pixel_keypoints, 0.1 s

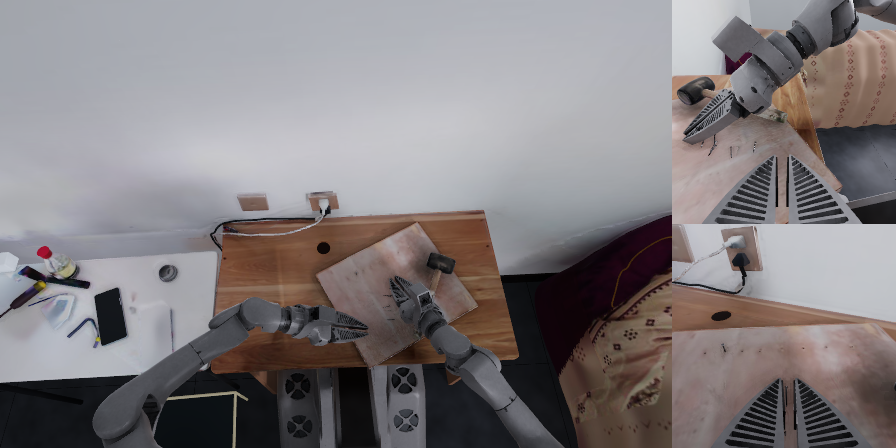R 182 178 1344, -34 -42 84, 91 -37 19, 11. L 75 299 1213, 85 24 48, 1 88 -47, 10. Camera 1302, -1 -47 -88

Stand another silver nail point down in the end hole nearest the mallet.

R578619501552590500564583502 L490651500527669498527649502
